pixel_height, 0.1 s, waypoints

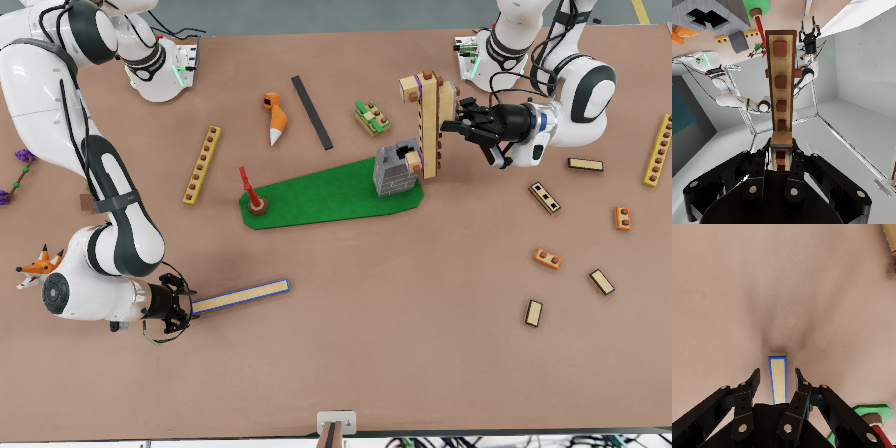R -377 1002 153, 32 94 8, -24 0 97, 58. L 202 673 463, -97 -23 -10, 17 -28 -95, 32. Camera 1046, -2 94 34, 100 2 0

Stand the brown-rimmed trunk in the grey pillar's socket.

R193305044500498501501 L435113358525491519468
